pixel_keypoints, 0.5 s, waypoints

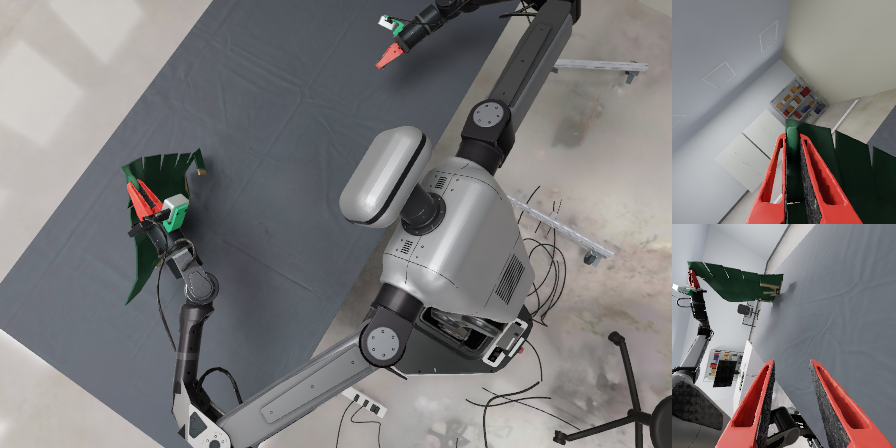R 122 -434 1249, -76 59 27, 3 -38 93, 36. L -388 -69 888, -52 -85 -4, 48 -33 81, 12. Camera 1363, 0 -19 -98

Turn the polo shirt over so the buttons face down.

R580216500545263503544262497 L416493623399418629391420644
